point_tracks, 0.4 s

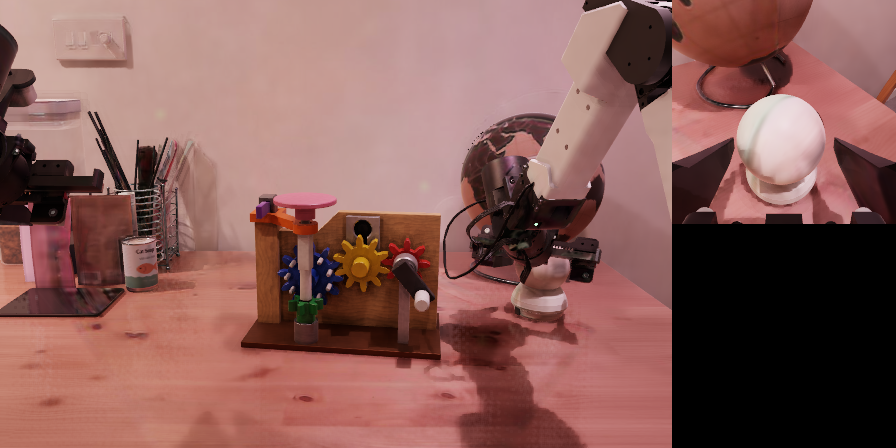R 302 60 893, 45 31 84, 85 13 -51, 86. L -288 -5 598, 1 36 93, -100 -1 1, 30. Camera 350, 0 -97 -23
0: (526.1, 241.5, 0.792)
1: (505.5, 259.3, 0.920)
2: (579.9, 271.1, 0.866)
10: (-26.0, 162.8, 0.486)
11: (17.7, 218.6, 0.598)
12: (68.1, 219.0, 0.597)

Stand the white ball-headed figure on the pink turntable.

0: (526.8, 243.0, 0.803)
1: (504.6, 260.2, 0.931)
2: (579.2, 271.7, 0.877)
10: (-25.9, 162.7, 0.486)
11: (17.8, 218.7, 0.598)
12: (68.1, 219.1, 0.597)
